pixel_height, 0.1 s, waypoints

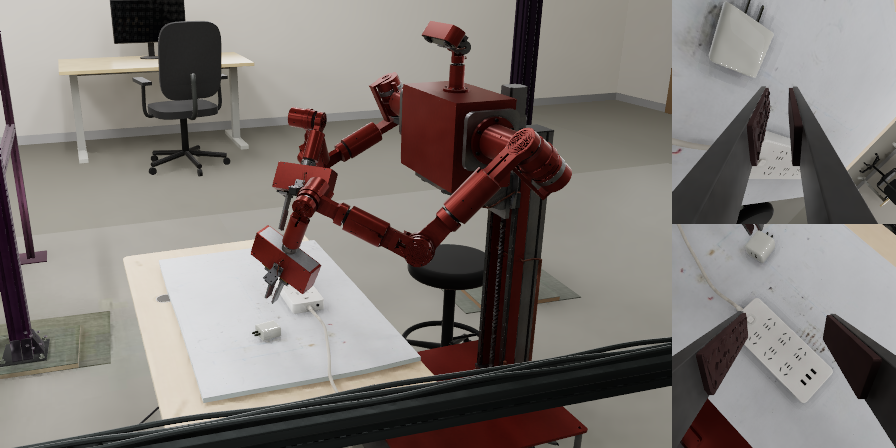R -116 670 1810, -25 85 -47, -89 0 45, 56. L -156 773 1608, -29 88 37, -78 -44 44, 13. Camera 870, 0 34 94, 100 0 0

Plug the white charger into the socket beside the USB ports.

R292227200500501499499 L273301088470522501561
